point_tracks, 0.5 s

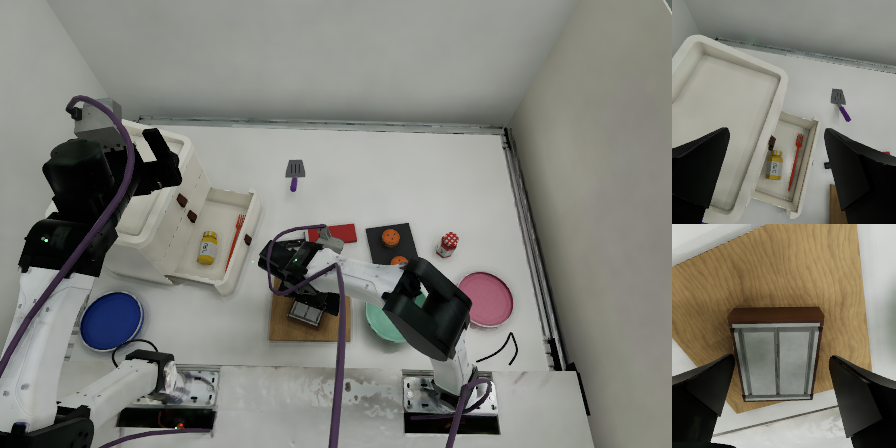R -52 175 939, 11 21 97, 93 32 -17, 90. L -339 -114 717, -6 -68 73, 99 -13 -4, 91. Camera 963, 2 -47 -88
0: (304.2, 297.4, 0.822)
1: (292.4, 290.5, 0.949)
2: (335.7, 307.2, 0.929)
10: (124.8, 202.9, 0.629)
11: (176.8, 155.9, 0.715)
12: (116.6, 164.4, 0.719)

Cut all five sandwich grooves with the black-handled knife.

0: (300.1, 294.7, 0.796)
1: (287.7, 287.9, 0.921)
2: (332.5, 304.9, 0.904)
10: (124.7, 202.9, 0.629)
11: (176.8, 155.9, 0.715)
12: (116.6, 164.3, 0.719)
